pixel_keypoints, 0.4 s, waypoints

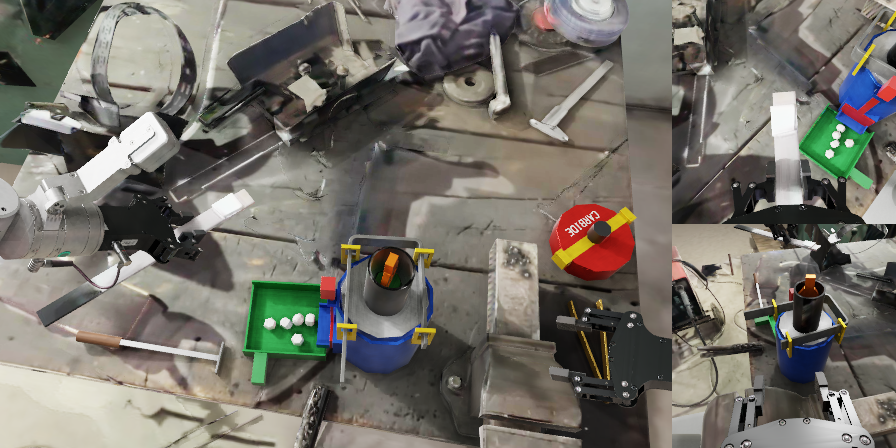R 239 128 615, -87 -6 49, 30 -84 44, 48. L -182 5 737, 54 0 84, 58 72 -38, 23. Camera 879, 0 -46 -89

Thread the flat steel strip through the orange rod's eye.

R868765492734790475740683481 L286540465379556469373535458
